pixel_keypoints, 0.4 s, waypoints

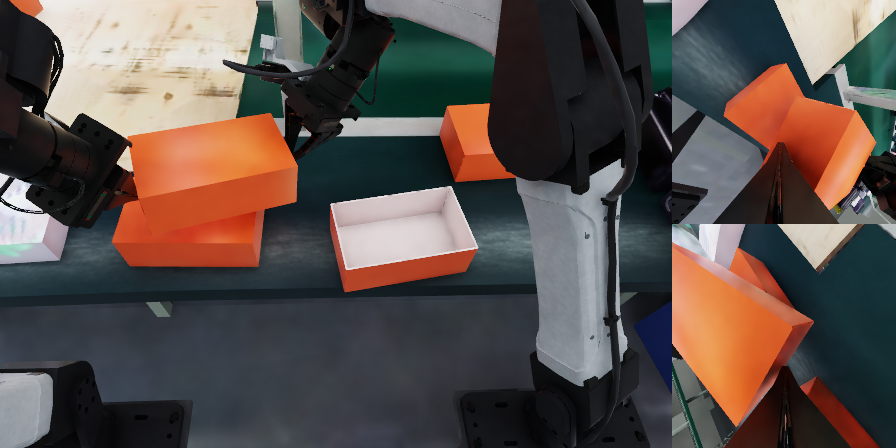R -59 -95 585, -53 69 49, 49 -21 84, 0. L -242 -37 522, 18 20 96, 51 -85 8, 0. Camera 552, 2 -57 -82

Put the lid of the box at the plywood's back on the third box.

R476314554426421546434417545 L226454583305487563296507562
